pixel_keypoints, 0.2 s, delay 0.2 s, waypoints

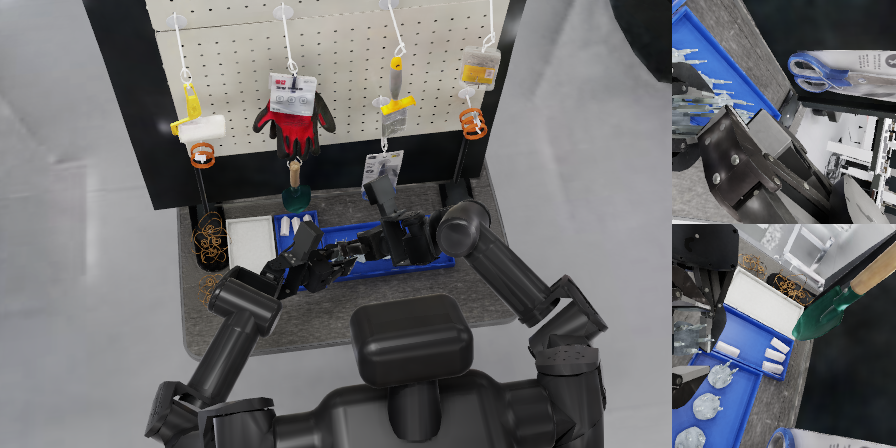R 34 40 1745, -57 6 82, 76 -35 55, 50. L 19 70 1785, 71 -21 67, 63 62 -47, 30. Camera 1761, 0 -46 -89

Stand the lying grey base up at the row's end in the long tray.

R548526505510532513517527497 L467571500512554504507544496
